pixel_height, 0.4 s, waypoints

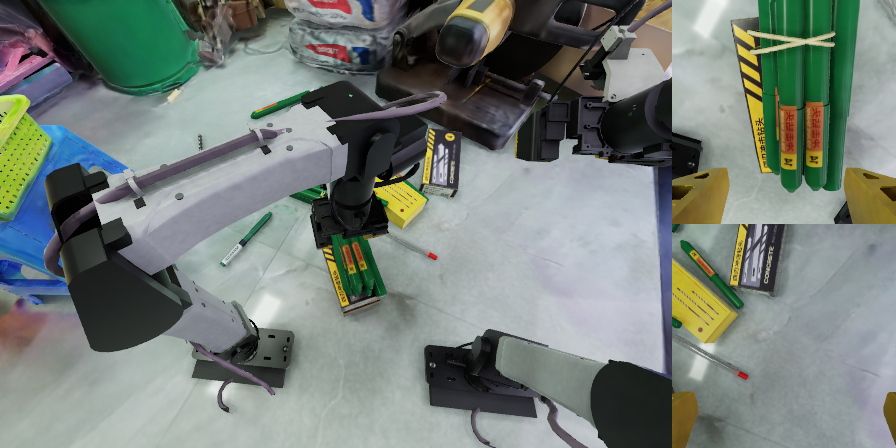R 304 299 273, 2 88 47, 100 1 -8, 94. L -1 433 210, -5 100 -1, 97 5 23, 58. Camera 618, -4 88 48, 100 5 0

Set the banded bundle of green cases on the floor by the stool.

L356237188500498496499
